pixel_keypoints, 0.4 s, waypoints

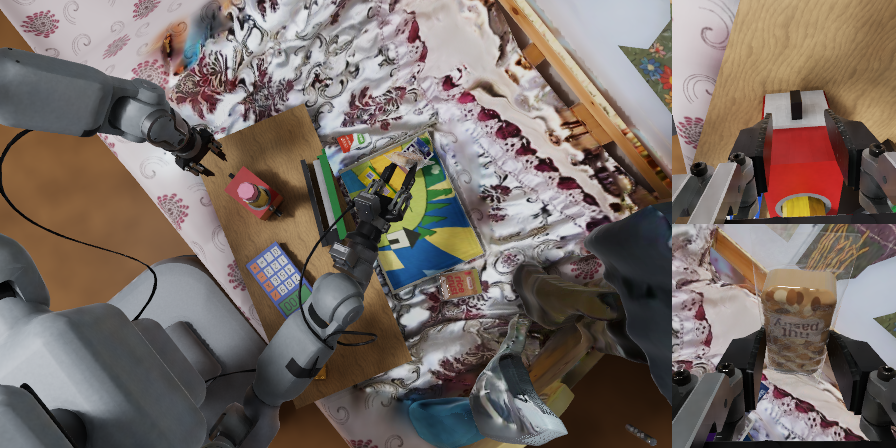R 137 -118 1092, 48 -86 18, 78 33 -53, 40. L -256 -125 1203, 26 24 94, 63 -78 2, 34. Camera 1390, -1 -5 -100

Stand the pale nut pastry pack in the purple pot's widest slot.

R528491544553417536561423559 L356384500392398500374431500
